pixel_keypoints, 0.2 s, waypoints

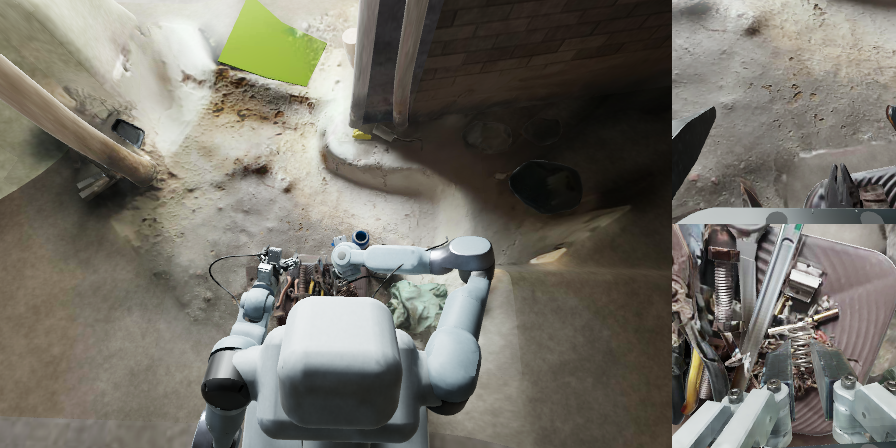R 33 201 1386, 0 34 94, 97 -23 8, 14. L -194 86 1357, 14 -53 84, 98 17 -5, 101. Camera 1533, 0 -35 -94

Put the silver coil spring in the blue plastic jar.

R513555508509567508515566507
